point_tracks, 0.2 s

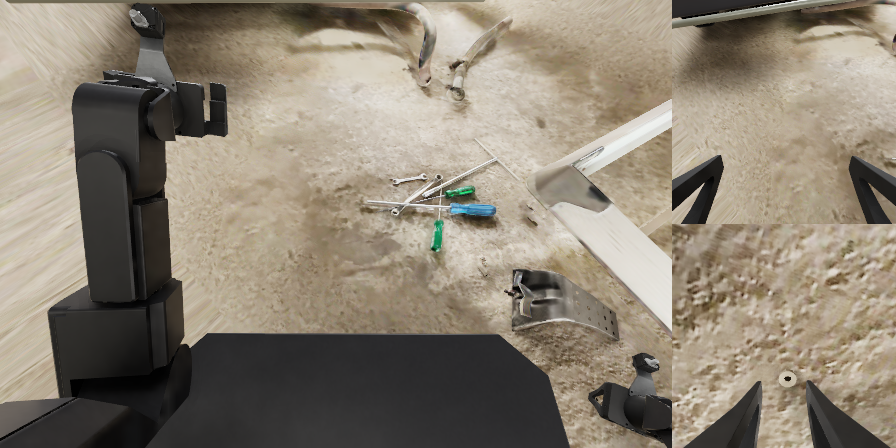R 560 372 626, 7 33 94, 92 35 -19, 33. L -226 -188 455, -6 -46 88, 99 8 11, 99. Base. Camera 756, 0 -49 -87
0: (657.3, 417.5, 0.513)
1: (589.7, 395.7, 0.631)
2: (617.1, 407.3, 0.621)
10: (148.5, 110.7, 0.349)
11: (227.8, 105.4, 0.462)
12: (146.3, 95.8, 0.449)
base: (0.000, 0.000, 0.000)

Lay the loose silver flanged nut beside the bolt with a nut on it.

0: (653.0, 416.0, 0.522)
1: (587.0, 394.7, 0.640)
2: (613.9, 406.1, 0.630)
10: (148.7, 110.9, 0.350)
11: (227.9, 105.4, 0.462)
12: (146.5, 95.9, 0.449)
